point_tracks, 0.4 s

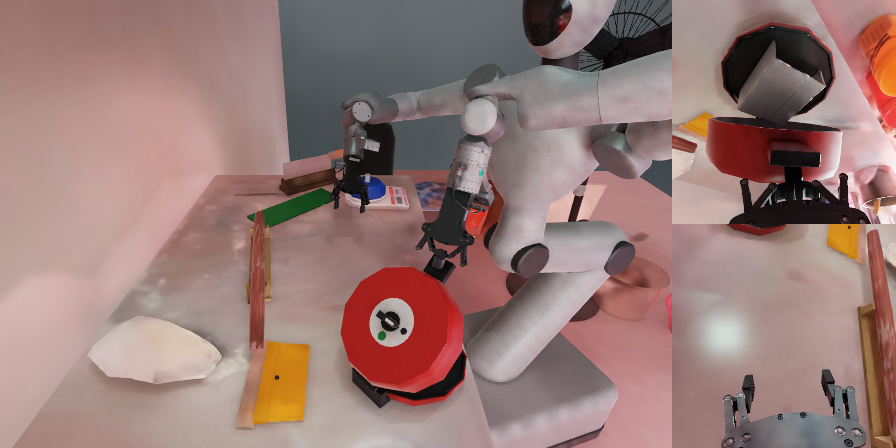R 37 -50 1070, -7 98 -21, -93 -14 -35, 69. L 185 69 712, -25 95 17, 79 30 -53, 0. Camera 646, -1 -86 -51
0: (352.5, 163.6, 1.095)
1: (364.6, 208.0, 1.085)
2: (334.5, 202.8, 1.054)
10: (459.0, 198.3, 0.692)
11: (443.8, 264.5, 0.707)
12: (433.5, 260.5, 0.717)

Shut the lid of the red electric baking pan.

0: (352.5, 163.6, 1.095)
1: (364.8, 208.1, 1.086)
2: (334.3, 202.8, 1.054)
10: (468.3, 213.2, 0.732)
11: (454.1, 275.6, 0.747)
12: (444.2, 271.7, 0.758)
